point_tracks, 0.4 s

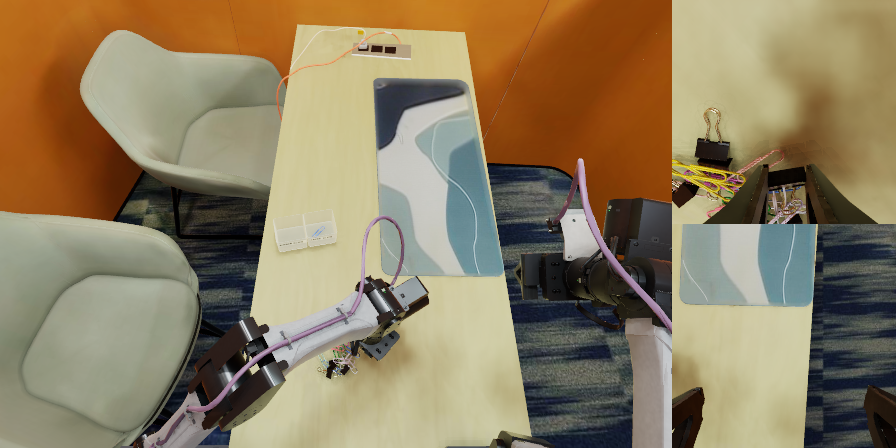R 346 79 654, -1 4 100, 100 -2 1, 90. L 64 248 858, -3 48 88, 73 61 -31, 19. Camera 899, 1 -50 -87
0: (597.1, 279.3, 0.534)
1: (515.2, 273.1, 0.654)
2: (582.2, 271.5, 0.654)
10: (371.9, 325.7, 0.752)
11: (372.9, 346.6, 0.851)
12: (359.1, 333.7, 0.864)

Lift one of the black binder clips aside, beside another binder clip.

0: (597.1, 279.3, 0.534)
1: (515.1, 273.1, 0.654)
2: (582.1, 271.5, 0.655)
10: (373.7, 315.4, 0.761)
11: (370.8, 336.0, 0.861)
12: (366.8, 326.5, 0.871)
